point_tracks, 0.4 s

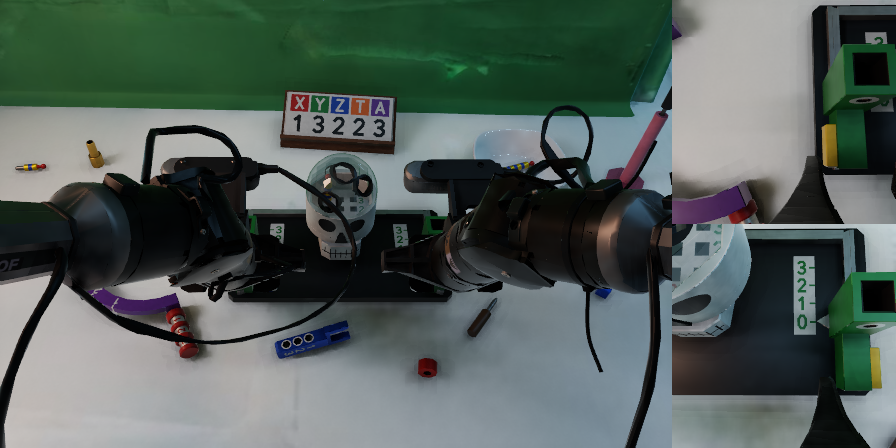R 114 48 599, -4 20 98, 100 0 4, 39. L -102 47 593, -3 21 98, 100 0 3, 40. Camera 537, 3 -67 -75
0: (474.2, 251.5, 0.482)
1: (415.5, 268.9, 0.598)
2: (470.2, 268.6, 0.601)
10: (219.7, 250.7, 0.476)
11: (267.9, 269.2, 0.594)
12: (210.4, 269.0, 0.592)

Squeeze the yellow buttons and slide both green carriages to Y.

0: (469.5, 254.4, 0.502)
1: (413.3, 270.3, 0.619)
2: (467.2, 270.4, 0.621)
10: (223.9, 253.7, 0.495)
11: (269.4, 270.9, 0.614)
12: (213.8, 271.0, 0.612)
